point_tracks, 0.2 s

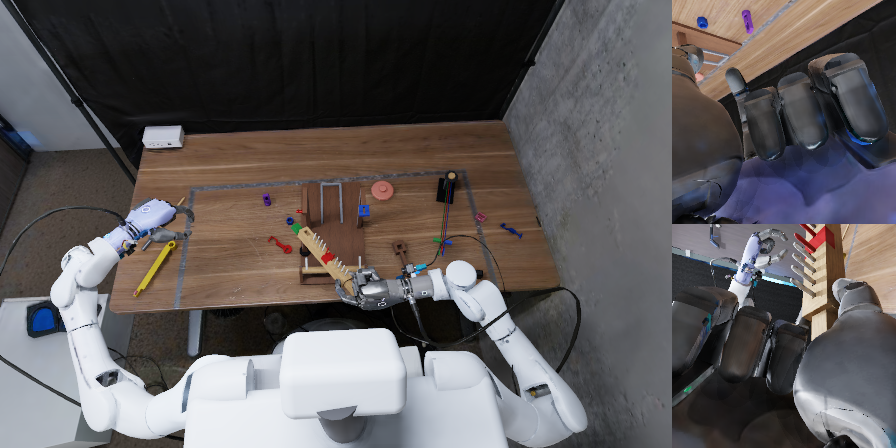R 22 141 1090, -68 -52 51, 72 -36 59, 26, tips -60 -149 236, -58 -184 236, -27 -148 136, -6 -149 133, 15 -156 127. L -411 7 1171, 36 26 90, 10 -97 24, 23, tips -53 155 228, -52 186 228, -23 156 128, -4 159 124, 14 165 116. Camera 1304, 0 -48 -87
0: (377.7, 306.3, 1.028)
1: (338.1, 281.5, 1.076)
2: (350.5, 273.9, 1.103)
3: (-0.060, -0.149, 0.236)
4: (-0.058, -0.184, 0.236)
5: (-0.027, -0.148, 0.136)
6: (-0.006, -0.149, 0.133)
7: (0.015, -0.156, 0.127)
10: (158.8, 214.5, 1.063)
11: (191.8, 219.0, 1.176)
12: (189.0, 233.8, 1.166)
13: (-0.053, 0.155, 0.228)
14: (-0.052, 0.186, 0.228)
15: (-0.023, 0.156, 0.128)
16: (-0.004, 0.159, 0.124)
17: (0.014, 0.165, 0.116)

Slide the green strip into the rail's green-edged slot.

0: (380.2, 303.5, 1.056)
1: (345.1, 277.5, 1.113)
2: (350.4, 273.7, 1.123)
3: (-0.060, -0.148, 0.236)
10: (158.7, 214.5, 1.064)
11: (191.9, 218.4, 1.177)
12: (188.9, 234.4, 1.165)
13: (-0.053, 0.156, 0.228)
